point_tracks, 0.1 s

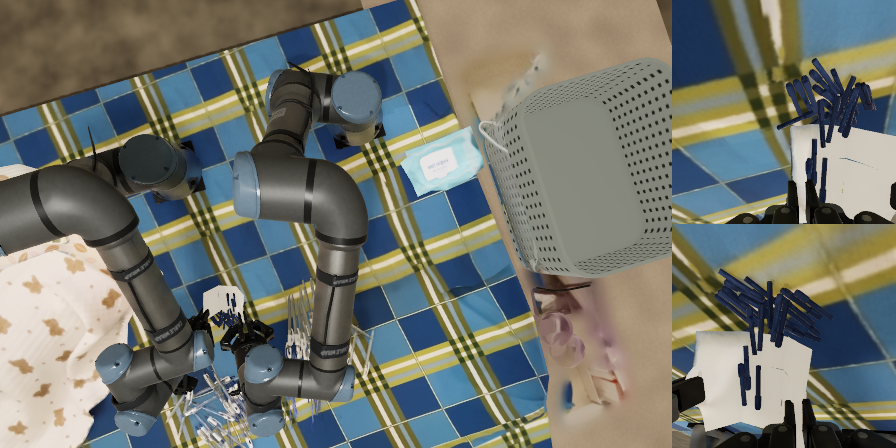R -324 223 1385, 29 -59 75, -96 -20 22, 9. L -231 231 1392, -29 -57 77, -96 19 -22, 8. Camera 1493, 0 -5 -100
0: (179.6, 351.8, 1.294)
1: (209.3, 316.0, 1.381)
2: (198.8, 313.3, 1.388)
10: (250.9, 353.7, 1.300)
11: (236.8, 318.8, 1.389)
12: (248.2, 316.2, 1.395)

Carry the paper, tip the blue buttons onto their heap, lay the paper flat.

0: (180.9, 358.0, 1.309)
1: (207.6, 316.3, 1.381)
2: (200.1, 314.1, 1.385)
10: (252.0, 358.4, 1.311)
11: (238.6, 318.4, 1.390)
12: (246.7, 316.3, 1.393)
